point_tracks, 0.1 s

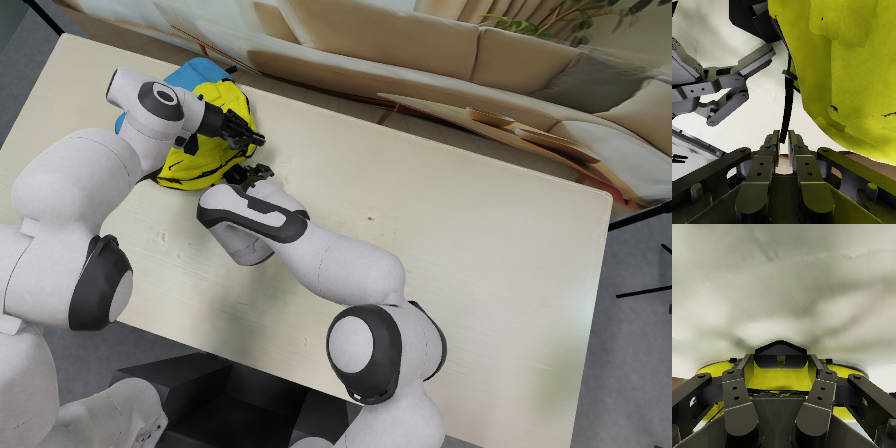R -251 -119 1040, -53 -38 76, -72 67 -17, 55. L -197 -213 1000, 74 19 64, -27 -79 55, 9. Camera 1003, 0 -24 -97
0: (256.6, 193.1, 0.949)
1: (250.0, 168.9, 1.046)
2: (228.0, 187.6, 1.033)
10: (211.6, 121.4, 0.923)
11: (255.9, 134.7, 1.008)
12: (257.9, 142.6, 0.992)

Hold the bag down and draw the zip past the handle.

0: (256.6, 193.1, 0.949)
1: (244.0, 173.9, 1.043)
2: (233.9, 182.5, 1.037)
10: (215.0, 119.6, 0.927)
11: (258.3, 130.3, 1.014)
12: (260.7, 135.2, 1.004)
